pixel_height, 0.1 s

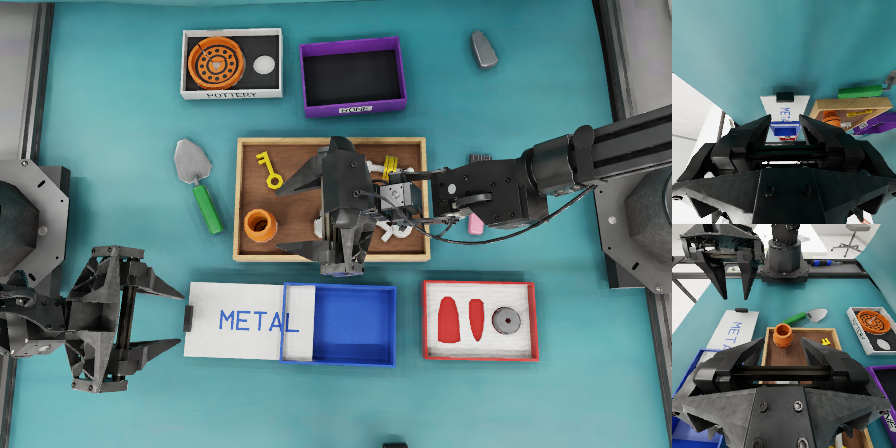R -67 581 125, -91 42 -3, -3 2 100, 62. L -206 587 1, 50 87 -3, 4 1 100, 47. Camera 673, 0 98 20, 100 0 0

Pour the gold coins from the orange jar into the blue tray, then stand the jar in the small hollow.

R277220081500500500499 L168318086500500500501
